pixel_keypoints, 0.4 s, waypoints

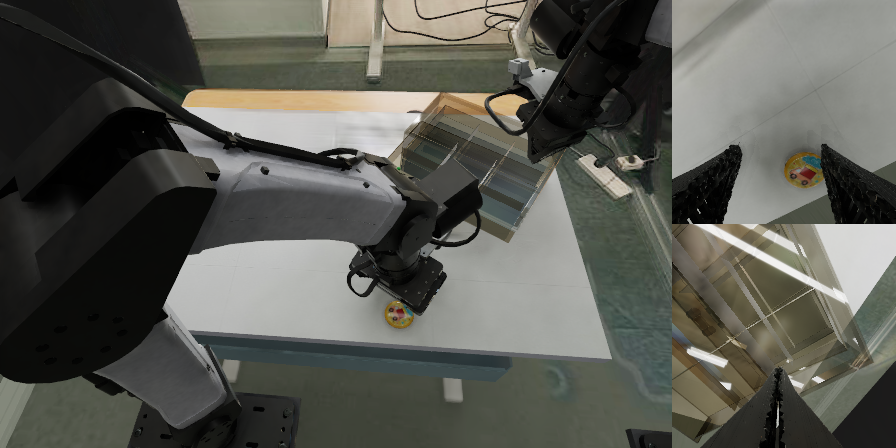R 305 -106 596, 1 47 88, 94 -30 15, 3. L 91 89 577, 15 43 89, 79 49 -37, 70. Camera 558, -5 -57 -82

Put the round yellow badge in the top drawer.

R731334540691426526701421525 L566561392593644403533587410
